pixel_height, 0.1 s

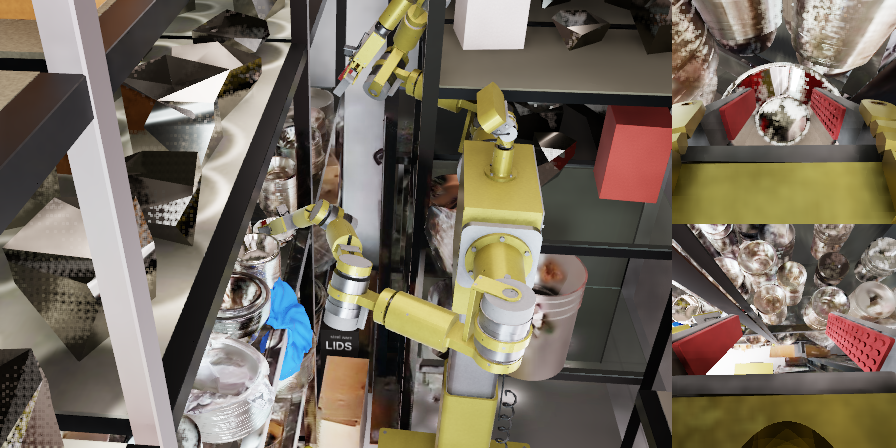R 7 865 1926, -55 83 7, 14 1 99, 83. L -175 1223 1763, -39 62 68, 87 0 50, 61. Camera 1263, 0 56 83, 100 0 0

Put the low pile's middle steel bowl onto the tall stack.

R339087398 L274229038500500500503
